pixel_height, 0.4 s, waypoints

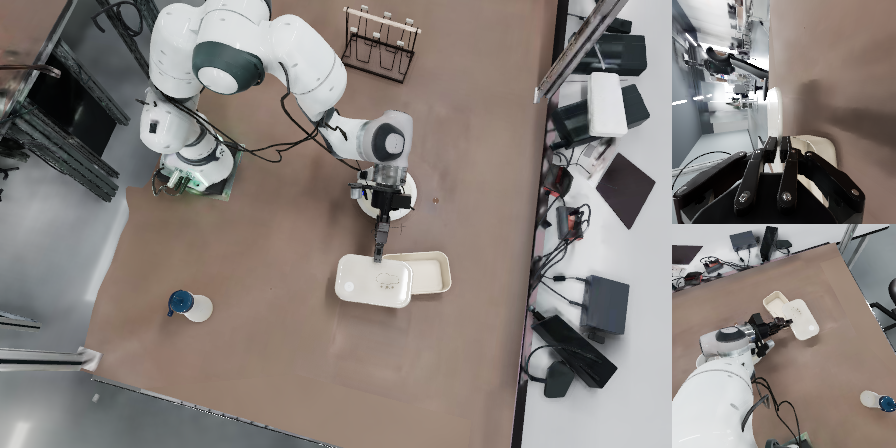R 109 1098 272, -13 47 -88, 6 88 46, 5. Camera 1229, 0 95 31, 100 0 0

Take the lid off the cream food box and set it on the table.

R331265095514523495495
